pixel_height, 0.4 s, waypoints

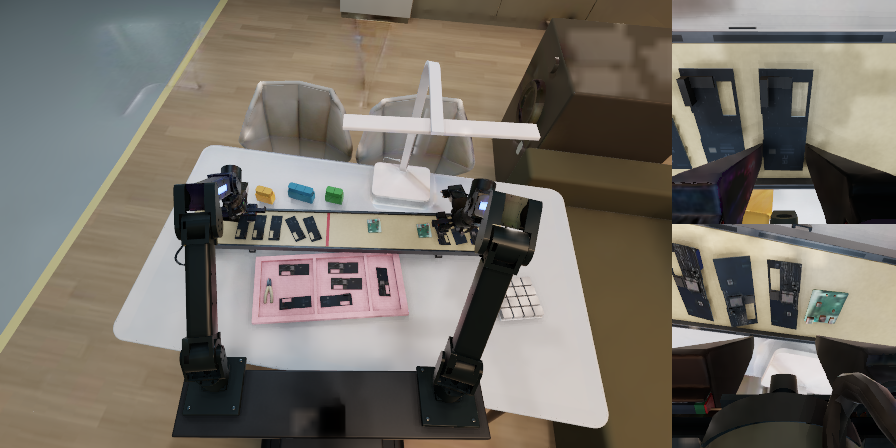R 357 936 613, -7 91 42, -99 0 -16, 51. L -304 1016 678, 0 98 18, -100 0 3, 36. Camera 1073, 0 84 55, 100 0 0

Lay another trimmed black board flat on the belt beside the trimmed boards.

R451224137500500500501 L244220057500500500488
